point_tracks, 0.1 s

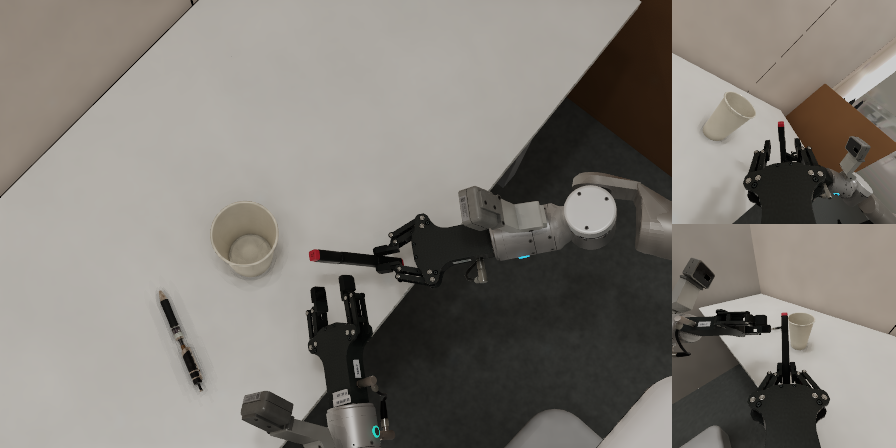R 58 45 1317, -96 20 20, -14 -95 28, 15. L -4 80 1256, -14 -95 28, 64 -30 -70, 45. Camera 1379, 0 -28 -96
0: (477.3, 241.0, 1.293)
1: (384.7, 273.1, 1.312)
2: (380.5, 246.5, 1.322)
10: (346.8, 391.1, 1.222)
11: (350.3, 283.8, 1.234)
12: (315.6, 297.9, 1.279)

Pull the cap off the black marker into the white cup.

0: (477.4, 241.5, 1.293)
1: (383.8, 267.9, 1.315)
2: (381.4, 252.6, 1.320)
10: (344.4, 381.4, 1.225)
11: (347.7, 274.6, 1.237)
12: (313.7, 288.8, 1.282)
